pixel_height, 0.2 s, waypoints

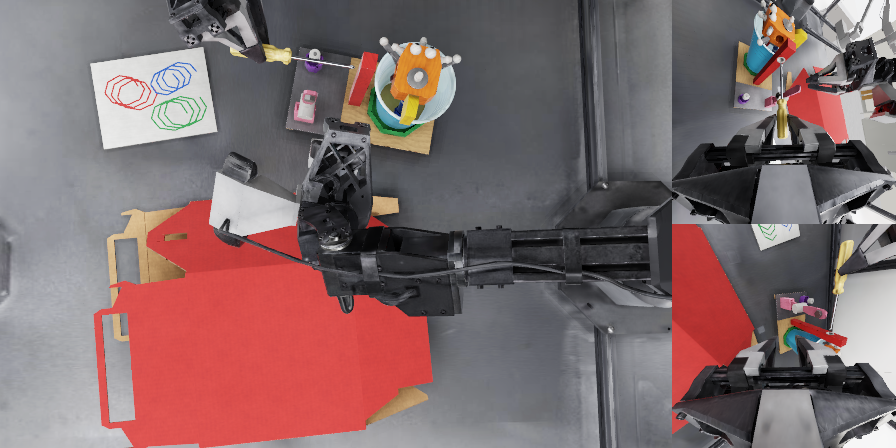R 42 724 116, 1 84 55, 15 -54 83, 28. L -37 709 238, 54 64 -54, -12 -58 -81, 18. Camera 867, 7 100 6, 100 -7 0

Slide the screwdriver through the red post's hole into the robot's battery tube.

R330158142500500500501 L268046169500501497482
